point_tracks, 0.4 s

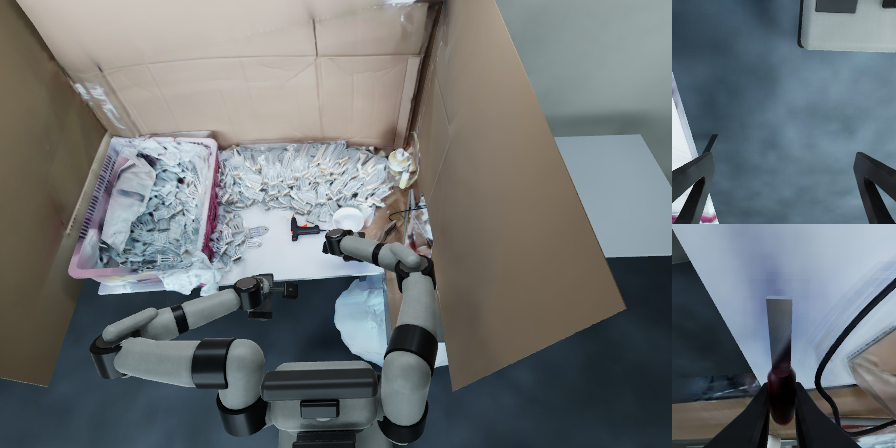R 87 118 1292, 31 52 80, 13 -85 50, 15. L -218 243 1139, 0 54 84, 6 84 -54, 89. Camera 1228, -2 -51 -86
0: (351.4, 241.4, 1.196)
1: (360.6, 262.6, 1.283)
2: (361.6, 253.5, 1.301)
10: (257.7, 288.3, 1.038)
11: (263.7, 321.4, 1.110)
12: (265.3, 287.1, 1.168)

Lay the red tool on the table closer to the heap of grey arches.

0: (335.2, 243.1, 1.215)
1: (345.9, 260.4, 1.309)
2: (345.7, 255.2, 1.319)
